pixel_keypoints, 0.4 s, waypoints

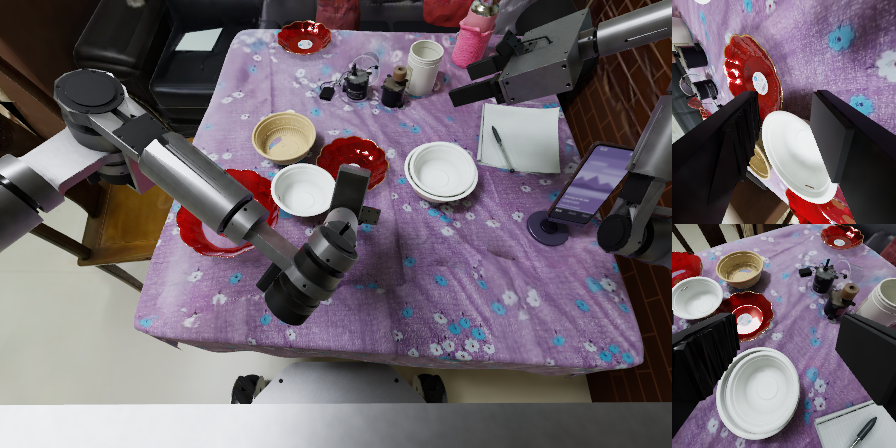R 232 -246 561, -64 -3 77, 53 -74 42, 72. L 23 -41 599, 9 -22 97, -24 94 24, 36. Base. Head 0 62. Camera 602, -1 -47 -88

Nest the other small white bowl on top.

R709253500622312502639271498 L460509473462499476465459474 B500500500 E500500
